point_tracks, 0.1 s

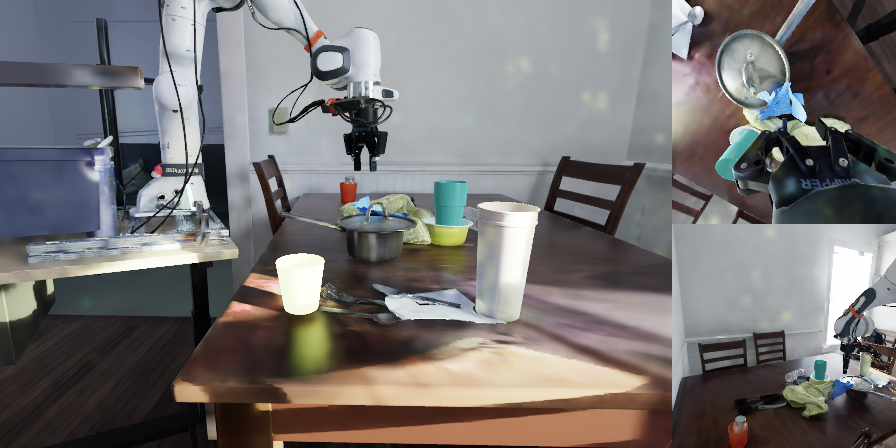R 79 -151 1040, 3 98 19, -68 -12 72, 54. Camera 296, 0 -97 -23
0: (364.3, 122.3, 1.017)
1: (375.5, 168.2, 1.013)
2: (355.3, 167.9, 1.067)

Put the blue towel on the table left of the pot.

0: (356.9, 135.0, 1.044)
1: (374.6, 177.4, 1.038)
2: (352.4, 180.4, 1.083)
